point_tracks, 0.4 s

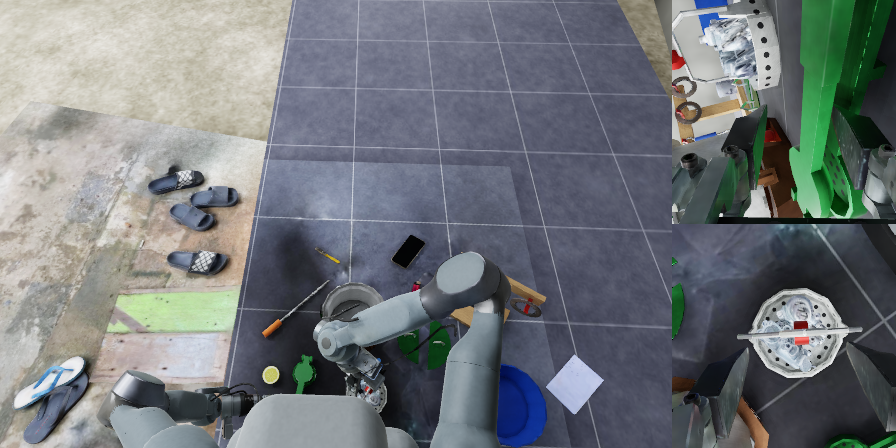R 94 462 1115, 29 63 72, -58 71 -39, 63. L -129 581 1269, 93 6 36, -35 39 85, 41. Camera 1434, -1 -49 -87
0: (357.8, 367.1, 1.028)
1: (375.8, 369.7, 1.131)
2: (360.2, 394.6, 1.098)
10: (261.0, 402.4, 1.225)
11: (294.8, 398.4, 1.294)
12: (299.6, 398.4, 1.243)

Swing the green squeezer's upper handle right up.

0: (357.9, 367.0, 1.029)
1: (375.9, 369.6, 1.131)
2: (360.2, 394.7, 1.098)
10: (263.1, 401.4, 1.217)
11: (296.9, 397.8, 1.286)
12: (301.8, 396.2, 1.237)
